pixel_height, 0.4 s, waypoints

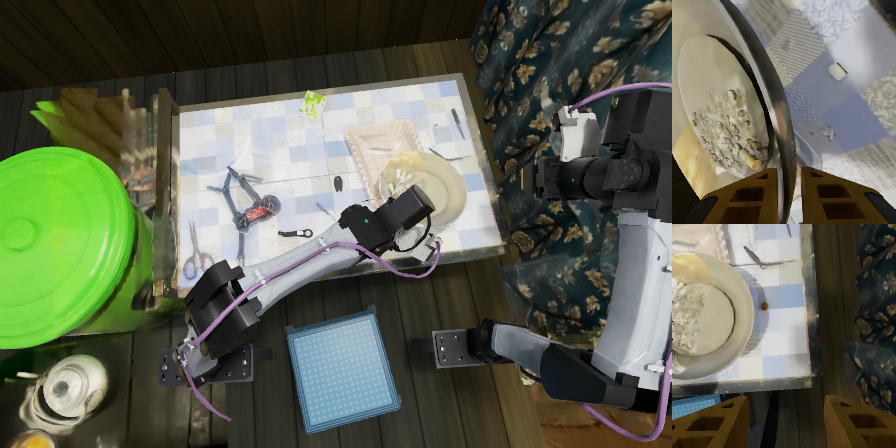R 345 563 267, -3 89 45, 100 0 7, 34. L 133 754 254, 37 83 41, -47 55 -69, 7. Camera 876, -1 95 31, 100 1 0

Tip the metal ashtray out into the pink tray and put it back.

R543176313500500500501 L412215153504503489493
